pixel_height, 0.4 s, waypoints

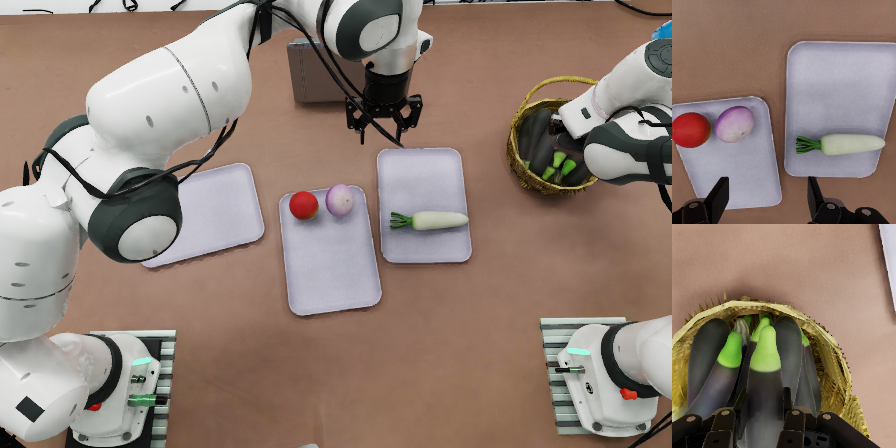R 503 865 490, 6 98 17, -93 0 36, 31. L 84 782 448, 0 96 -29, 100 0 2, 68. Camera 1025, 0 95 32, 100 0 0

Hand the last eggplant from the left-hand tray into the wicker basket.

R564139140500499500514 L380139243500500500501
